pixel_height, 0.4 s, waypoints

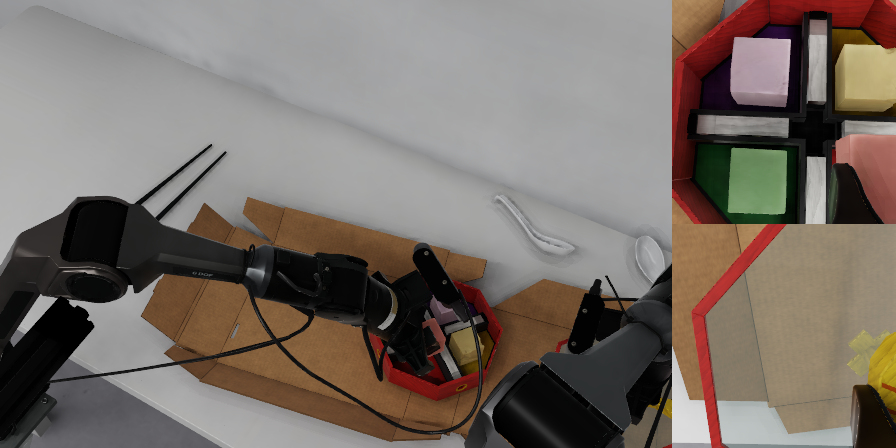R 349 866 413, 2 100 3, 42 -4 91, 24. L 115 898 503, 50 84 20, 37 0 -93, 32. Camera 984, 0 79 61, 100 0 0

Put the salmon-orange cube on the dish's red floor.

R626388118500500500486 L423351057500501502493
